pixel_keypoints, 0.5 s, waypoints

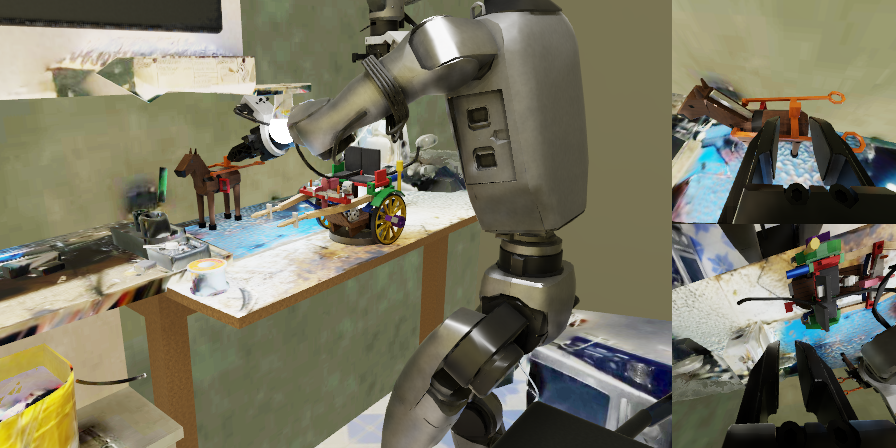R 85 -220 963, 3 96 28, -84 18 -51, 14. L -184 -128 1021, -79 24 56, 50 -26 82, 27. Camera 302, 0 -96 -29

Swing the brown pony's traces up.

R548207500557313501539315499 L441372512404399513385406509
